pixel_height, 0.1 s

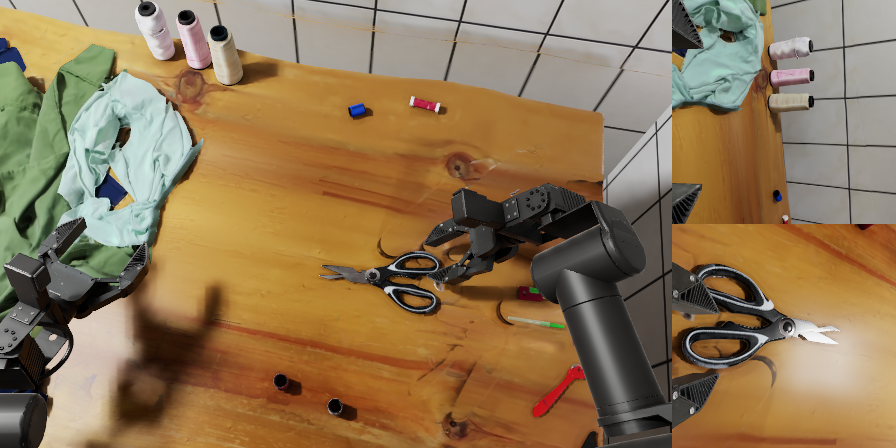R 167 913 357, -57 82 0, -1 0 100, 56. L -342 825 374, 35 26 90, 93 3 -37, 108. Camera 949, 0 91 42, 100 0 0

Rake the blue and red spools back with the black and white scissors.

R428260025500501500501
